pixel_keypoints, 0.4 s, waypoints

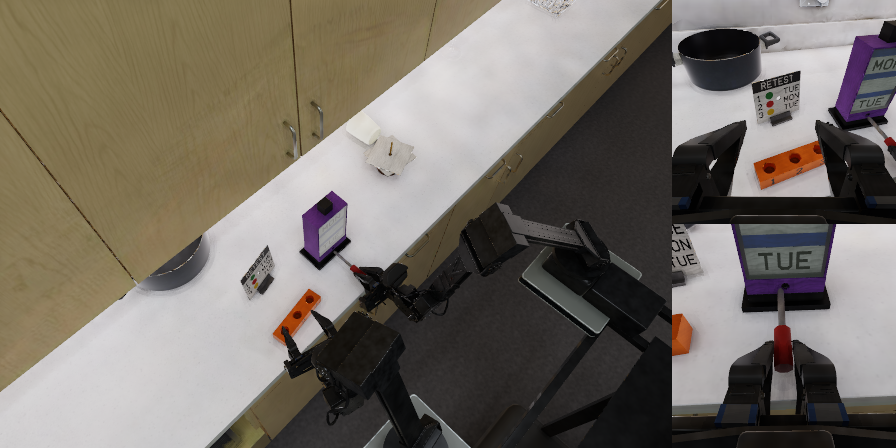R 62 128 1346, -65 -39 65, 72 -60 36, 15. L -80 215 1111, -51 -61 61, 86 -44 27, 65. Camera 1264, 1 -51 -86

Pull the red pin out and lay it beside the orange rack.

R555612495519587498524580494 L491710500
